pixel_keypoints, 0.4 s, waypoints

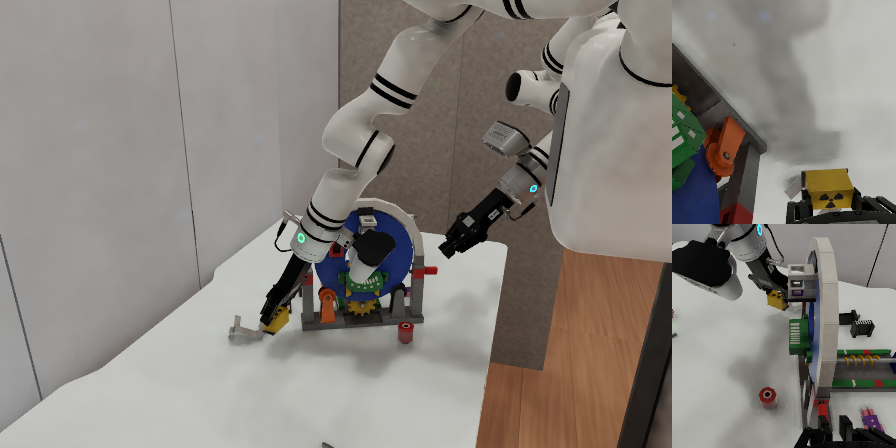R 195 45 919, -70 70 17, -12 -35 93, 15. L -100 142 854, -42 75 52, -44 34 -83, 40. Camera 515, 0 -93 -37

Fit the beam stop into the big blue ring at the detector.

R661467499614543502608533497 L464537498433621518440612479
